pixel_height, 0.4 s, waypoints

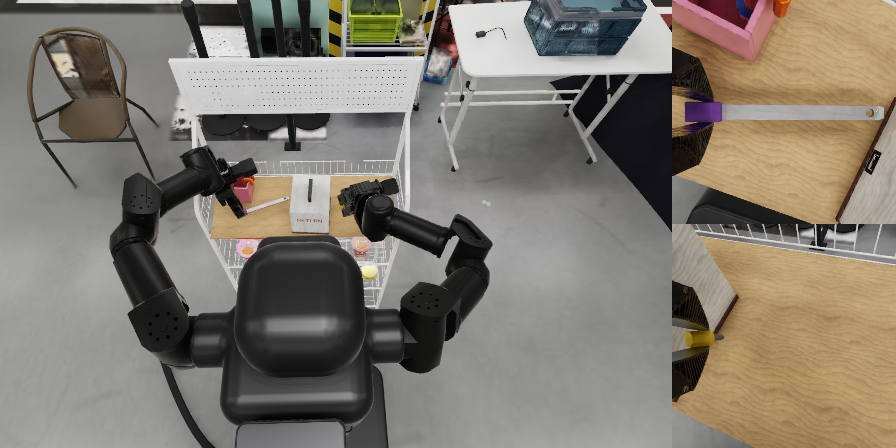R 44 1168 739, -22 90 37, 29 42 -86, 13. L -307 1211 741, 20 98 3, 40 -5 -91, 17. Camera 1268, 2 87 50, 100 -2 0

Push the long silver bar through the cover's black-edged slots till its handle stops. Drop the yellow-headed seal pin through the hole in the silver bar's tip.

R342206099485523522487 L241210045504532498483
